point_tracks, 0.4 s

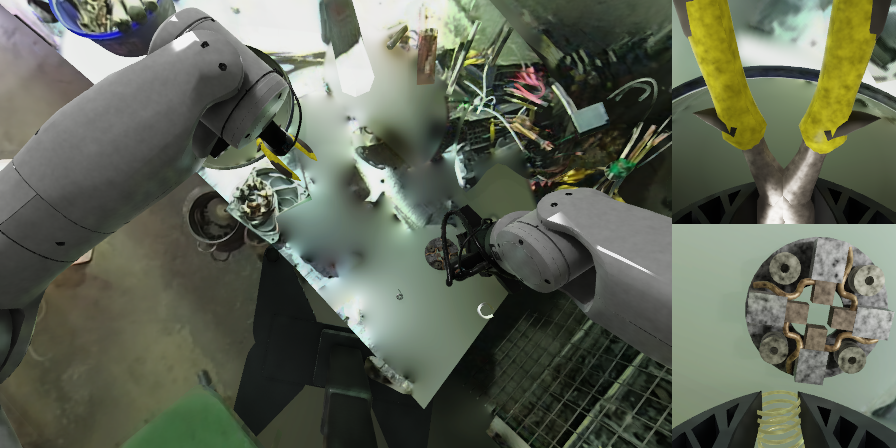R 243 46 592, 1 14 99, -50 -86 12, 17. L -142 -167 545, -15 -16 98, -64 77 2, 29. Camera 621, -1 -14 -99
0: (503.7, 244.7, 0.473)
1: (476.2, 258.4, 0.590)
2: (465.1, 240.8, 0.594)
10: (241.2, 110.3, 0.428)
11: (241.3, 134.9, 0.546)
12: (259.9, 112.1, 0.545)

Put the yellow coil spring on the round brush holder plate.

0: (502.5, 244.7, 0.479)
1: (477.9, 262.0, 0.594)
2: (462.2, 237.0, 0.601)
10: (309.2, 168.8, 0.417)
11: (304.8, 175.5, 0.536)
12: (314.5, 168.1, 0.536)
